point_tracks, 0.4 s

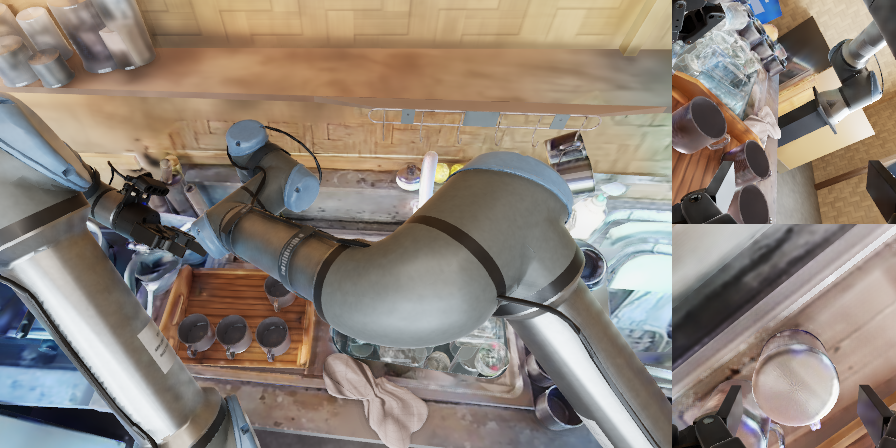R -146 21 970, 5 58 82, 73 54 -43, 79. L -277 58 797, 89 44 -13, -11 -6 -99, 88. Camera 870, -5 -58 -82
0: (266.0, 201.7, 0.872)
1: (262.3, 221.6, 0.991)
2: (289.5, 243.9, 0.949)
10: (146.5, 226.6, 0.812)
11: (183.4, 253.7, 0.743)
12: (208.3, 252.8, 0.850)

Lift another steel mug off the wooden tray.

0: (266.1, 203.6, 0.878)
1: (262.4, 223.2, 0.997)
2: (289.5, 245.5, 0.954)
10: (146.5, 226.6, 0.812)
11: (183.5, 253.7, 0.743)
12: (208.2, 252.8, 0.850)
